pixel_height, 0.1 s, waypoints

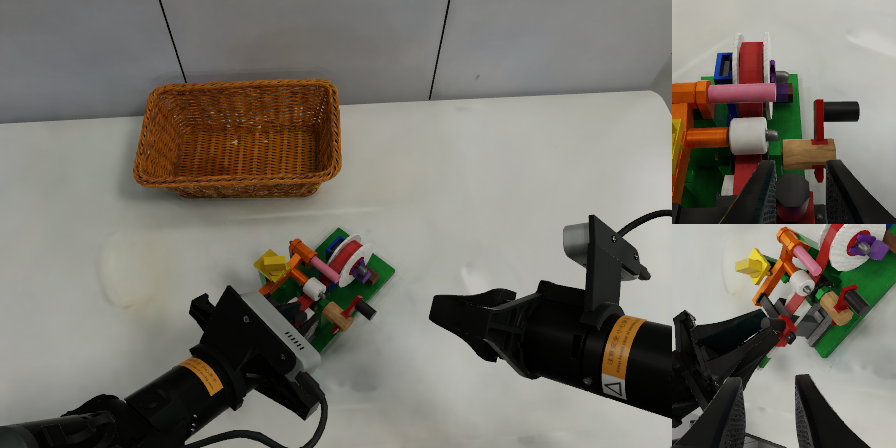R 102 433 175, -68 57 47, 69 71 14, 21. L -41 547 210, 57 50 65, 75 -2 -66, 21. Camera 684, 0 85 52, 100 0 0

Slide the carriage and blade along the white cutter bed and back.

R454311250501501499499 L299322136500500500499
